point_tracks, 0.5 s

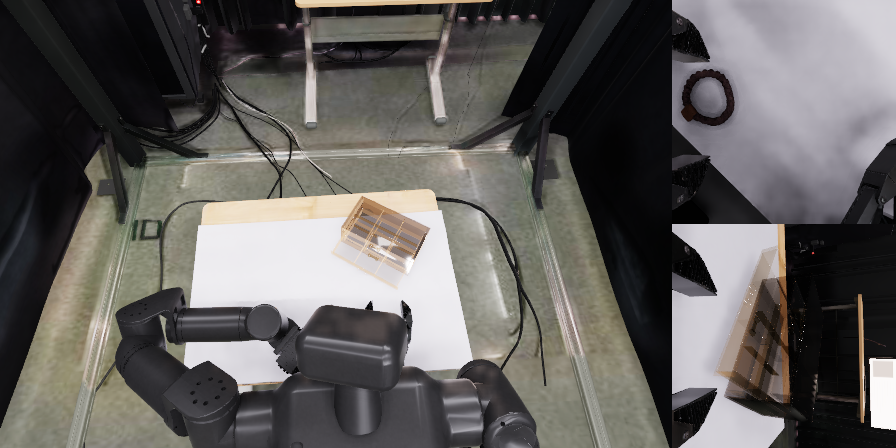R 143 220 1153, -1 -73 68, 100 -1 0, 53. L -53 360 1093, 11 36 93, 76 57 -31, 50. Camera 1206, 0 -46 -89
0: (390.3, 340.4, 1.072)
1: (373.3, 301.4, 1.153)
2: (399.0, 301.1, 1.153)
10: (308.7, 354.5, 0.982)
11: (326.0, 366.2, 1.082)
12: (306.6, 348.9, 1.104)

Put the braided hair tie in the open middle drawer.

0: (390.3, 340.4, 1.072)
1: (373.5, 301.4, 1.153)
2: (398.9, 301.1, 1.153)
10: (307.7, 359.0, 0.975)
11: (325.3, 370.0, 1.075)
12: (305.7, 352.5, 1.097)
